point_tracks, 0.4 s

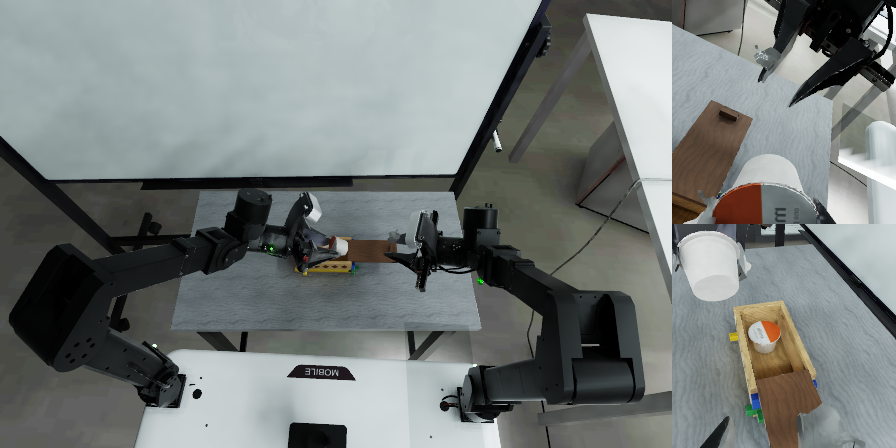R 118 50 795, -89 -5 46, 28 -85 44, 29. L -10 49 768, 91 14 38, 25 54 -81, 43. Camera 817, 1 -51 -86
0: (450.4, 252.8, 0.739)
1: (389.6, 258.2, 0.784)
2: (394.4, 237.9, 0.805)
10: (273.4, 240.4, 0.722)
11: (334.7, 257.3, 0.742)
12: (327.3, 239.2, 0.793)

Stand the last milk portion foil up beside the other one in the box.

0: (454.8, 241.7, 0.765)
1: (400.1, 254.9, 0.824)
2: (401.4, 241.5, 0.840)
10: (280.6, 235.9, 0.719)
11: (337.4, 254.5, 0.763)
12: (325.3, 241.4, 0.810)
